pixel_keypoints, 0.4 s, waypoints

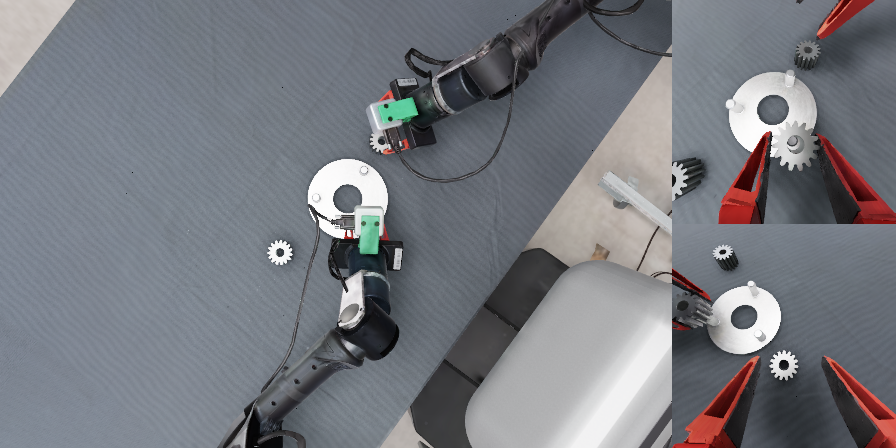R 77 -152 974, -62 23 75, -30 -95 5, 64. L 48 6 983, 2 -60 80, 100 3 -1, 42. Camera 1037, 0 -5 -100

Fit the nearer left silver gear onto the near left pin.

R602318500555399500539322500 L530577506534505506522504506
